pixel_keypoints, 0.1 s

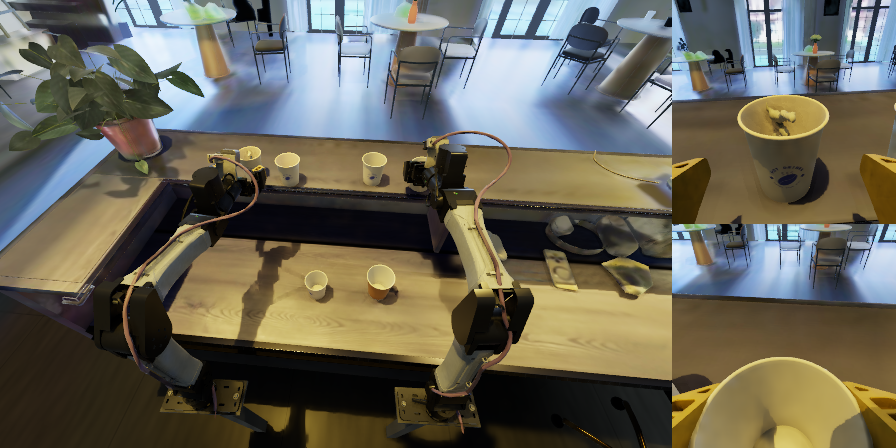R 254 -172 795, -2 -52 85, 100 -3 1, 68. L -274 -165 801, 15 -72 68, 99 11 -10, 94. Camera 857, 1 -66 -75

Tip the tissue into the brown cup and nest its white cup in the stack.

R589456441557435447584429455 L396445534431409528393404529
